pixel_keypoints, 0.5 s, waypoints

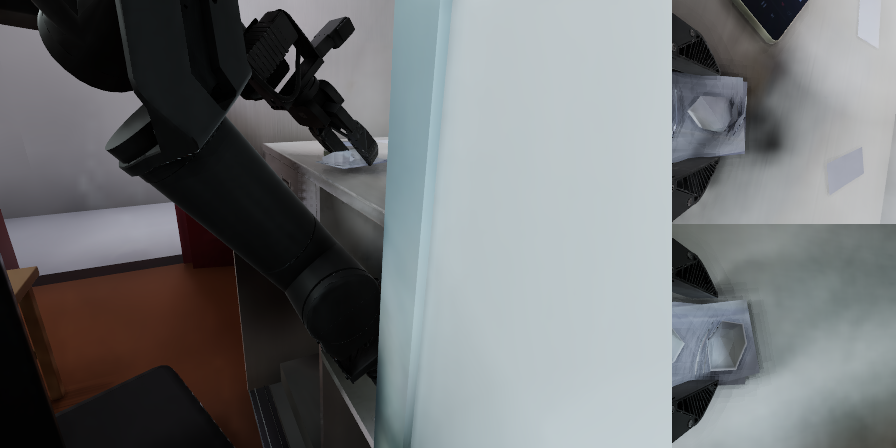R 134 293 544, 46 75 48, 38 32 -87, 75. L 40 -121 661, 57 51 65, 62 25 -74, 75. Camera 483, 0 -94 -34

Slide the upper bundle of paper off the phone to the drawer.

R569728522583764508615827533 L483332496538407506509398489
